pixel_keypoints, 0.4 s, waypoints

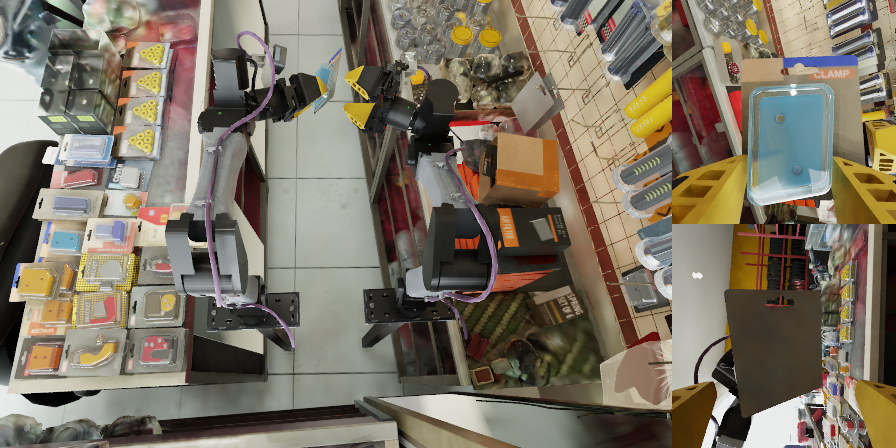R 29 -259 828, -91 -40 11, 0 29 96, 93. L -41 -258 830, 85 -30 44, 44 -9 -90, 53. Camera 994, 3 -35 -94

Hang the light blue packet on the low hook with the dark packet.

R570339499516278495513330503 L440329498503311500490326490
